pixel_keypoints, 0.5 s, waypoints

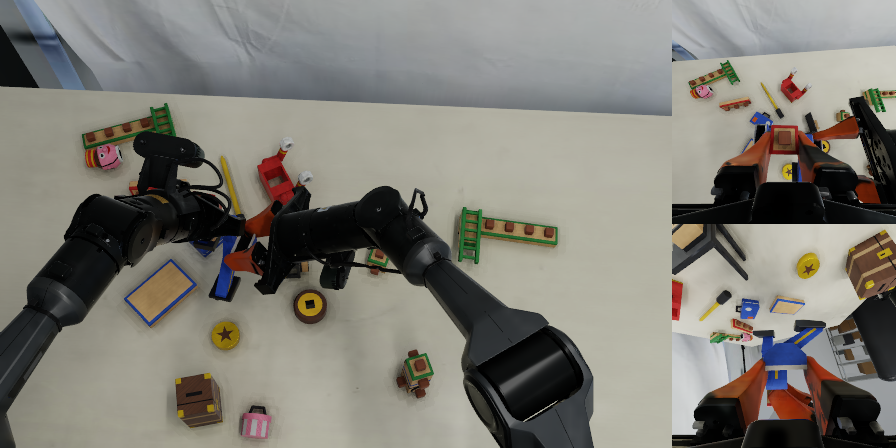R -123 29 895, -83 15 54, -26 76 -60, 49. L -177 -20 876, 19 -11 98, 97 19 -17, 31. Camera 989, 0 -46 -89

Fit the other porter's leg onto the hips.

R478511502410518488404541517 L325490500373480503359476497
